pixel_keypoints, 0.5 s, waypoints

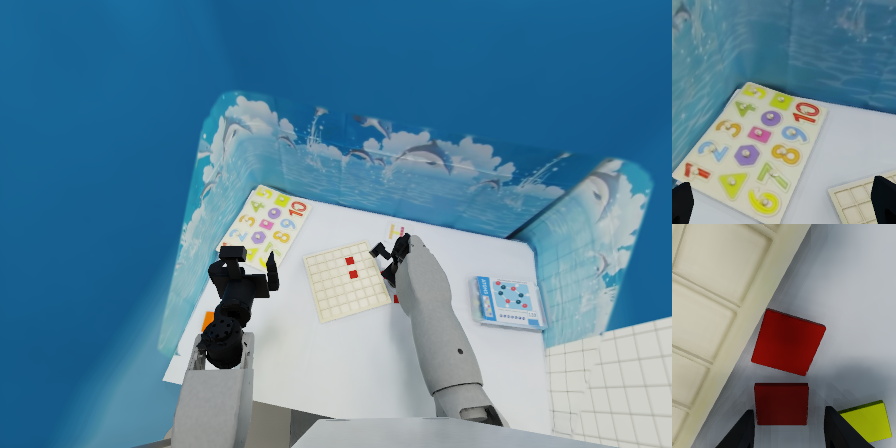R 187 175 933, 1 51 86, 70 -61 36, 35. L -189 74 674, -1 -60 80, 100 -1 1, 89. Base. Head 0 60. Camera 913, -1 -50 -87

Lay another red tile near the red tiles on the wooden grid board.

R566562503552595500565574504 L403613500 B500500500
